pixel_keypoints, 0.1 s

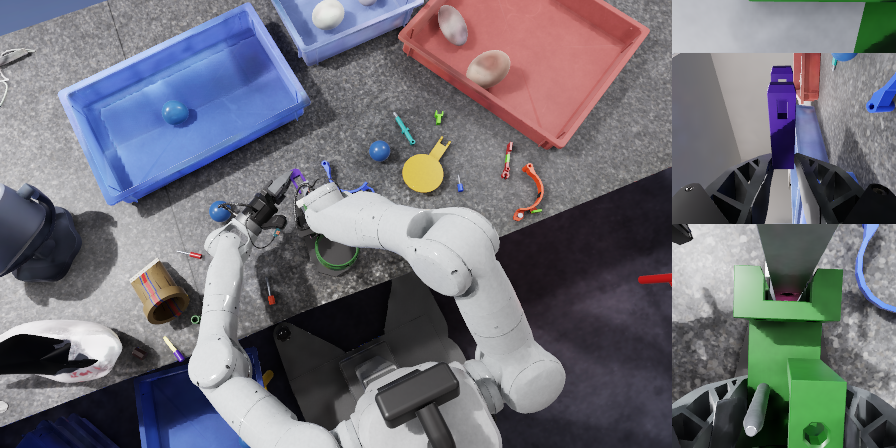R -31 6 1156, -8 11 99, 87 -48 13, 44. L -124 -132 1166, 60 -77 20, -1 25 97, 14. Camera 1257, 0 -24 -97

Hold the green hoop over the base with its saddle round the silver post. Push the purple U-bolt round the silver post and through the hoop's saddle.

R490493501485505503491499498 L425478500454429495453424506
